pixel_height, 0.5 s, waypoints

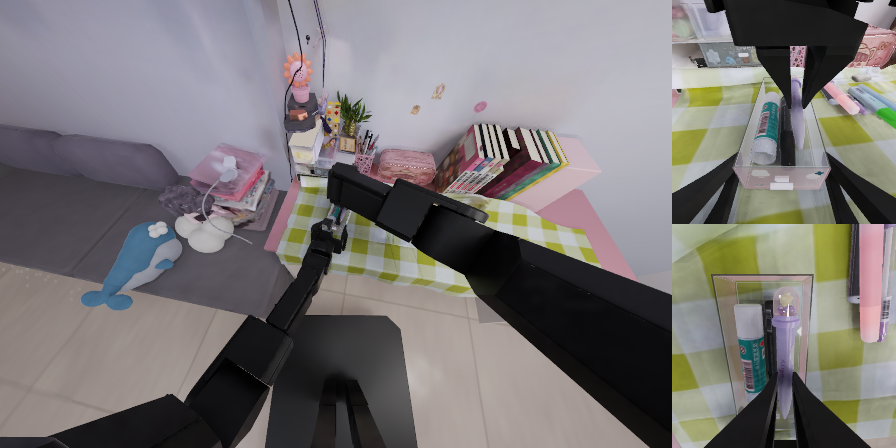R 33 538 386, 5 99 10, 94 -1 -33, 13. L -4 562 327, 30 25 92, 95 0 -31, 71. Base. Camera 597, 0 86 51, 100 0 0

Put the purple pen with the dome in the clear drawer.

R345209045500500500487 L335225035501499500489 B500500500
